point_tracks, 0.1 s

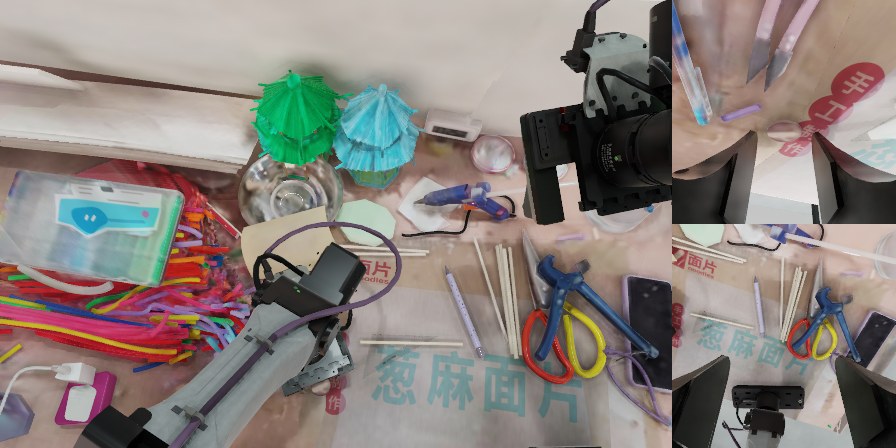R 242 -29 554, -11 -4 99, 98 -19 10, 87. L -26 215 756, -1 37 93, 93 -33 14, 44. Camera 798, 0 -41 -91
0: (652.5, 194.2, 0.435)
1: (522.5, 205.3, 0.549)
2: (619.3, 186.0, 0.560)
10: (315.2, 366.1, 0.645)
11: (338.7, 368.7, 0.761)
12: (295.8, 385.7, 0.752)

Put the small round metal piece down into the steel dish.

10: (314.2, 370.1, 0.656)
11: (338.3, 374.1, 0.771)
12: (295.3, 391.2, 0.761)
